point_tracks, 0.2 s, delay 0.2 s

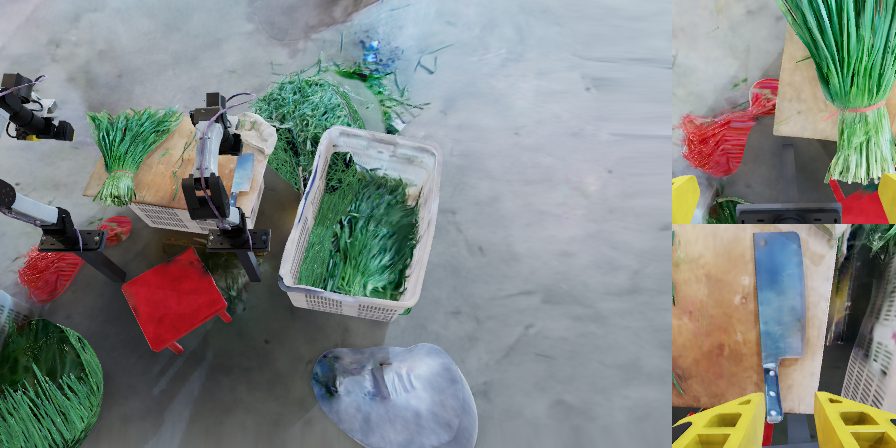R -338 -232 1396, 3 22 97, 100 4 -4, 25. L -887 -271 1350, 0 23 97, 100 1 0, 94. Camera 1333, 0 -46 -89
0: (221.2, 136.9, 1.279)
1: (225.0, 152.2, 1.397)
2: (238.7, 152.7, 1.395)
10: (26.8, 120.0, 1.234)
11: (71.5, 137.9, 1.350)
12: (35.2, 137.6, 1.350)

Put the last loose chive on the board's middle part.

0: (223.6, 135.8, 1.267)
1: (225.8, 151.6, 1.384)
2: (240.0, 151.6, 1.384)
10: (26.8, 119.9, 1.234)
11: (71.6, 137.9, 1.350)
12: (35.1, 137.5, 1.350)
